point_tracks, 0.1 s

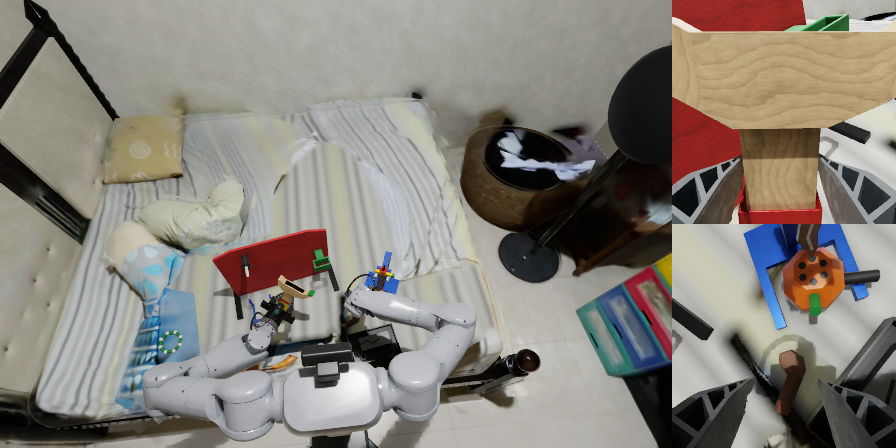R 100 327 1380, 9 29 95, 77 59 -25, 41. L -196 296 1371, 30 -50 81, 88 48 -3, 44. Camera 1524, -2 -55 -84
0: (360.2, 302.5, 1.266)
1: (354.9, 299.9, 1.387)
2: (366.7, 309.7, 1.372)
10: (273.9, 319.1, 1.273)
11: (294.2, 301.4, 1.370)
12: (280.3, 293.6, 1.372)

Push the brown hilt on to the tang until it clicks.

0: (355.5, 305.8, 1.292)
1: (351.2, 304.5, 1.414)
2: (362.1, 315.3, 1.394)
10: (273.9, 319.1, 1.273)
11: (289.4, 298.7, 1.371)
12: (285.1, 296.3, 1.371)
